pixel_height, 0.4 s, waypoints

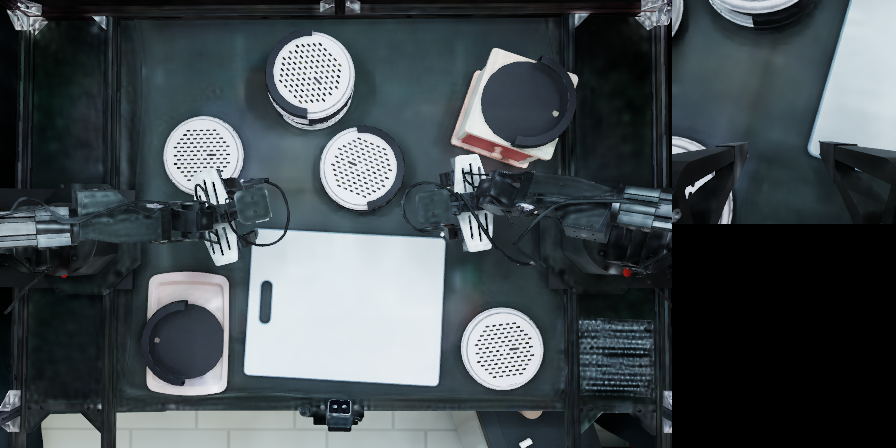R 174 811 53, -36 93 -4, 13 1 -99, 50. L -165 812 42, 41 90 11, 25 0 -97, 60. Camera 867, -1 100 3, 100 1 0

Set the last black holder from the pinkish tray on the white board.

R473276068500506502501 L184277069494483517501
